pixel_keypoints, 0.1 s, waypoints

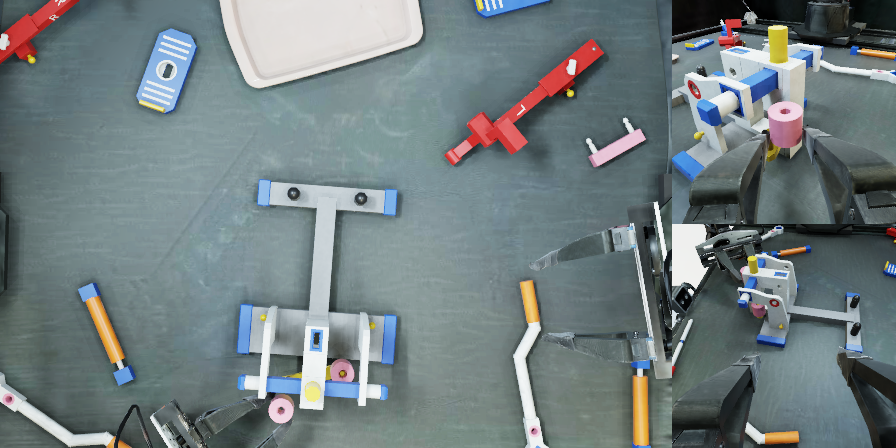R 197 71 687, -92 16 37, -15 -99 4, 58. L -66 203 805, 82 -56 13, 56 82 -3, 25. Camera 871, 2 -3 -100

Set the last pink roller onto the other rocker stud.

R850590499718681498703549500 L348859501448783501431744500
